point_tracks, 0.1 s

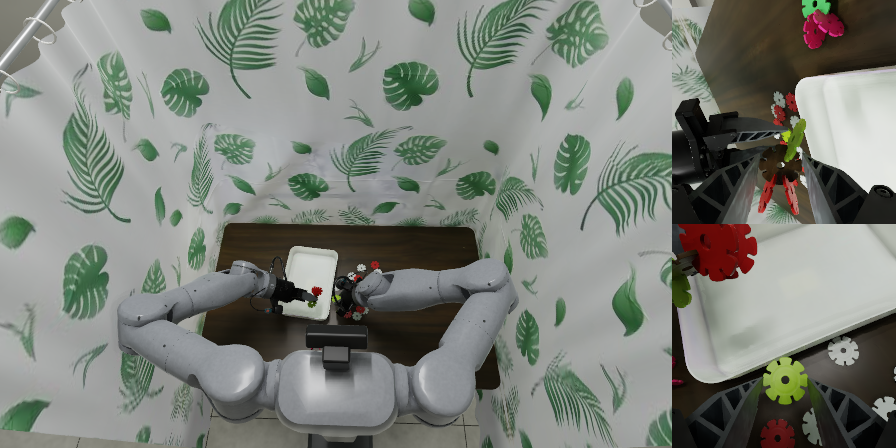R 7 254 1316, -46 24 85, 52 -71 48, 31. L -75 238 1267, 82 31 49, -54 10 84, 31. Camera 1320, -1 -52 -85
0: (356.2, 296.0, 1.213)
1: (334.3, 305.1, 1.303)
2: (342.0, 293.1, 1.328)
10: (280.3, 288.3, 1.209)
11: (309.2, 296.4, 1.289)
12: (316.7, 297.4, 1.246)

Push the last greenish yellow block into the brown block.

0: (357.7, 298.3, 1.192)
1: (333.2, 304.2, 1.280)
2: (341.2, 294.9, 1.303)
10: (280.4, 288.3, 1.209)
11: (309.7, 296.5, 1.286)
12: (316.3, 297.3, 1.249)
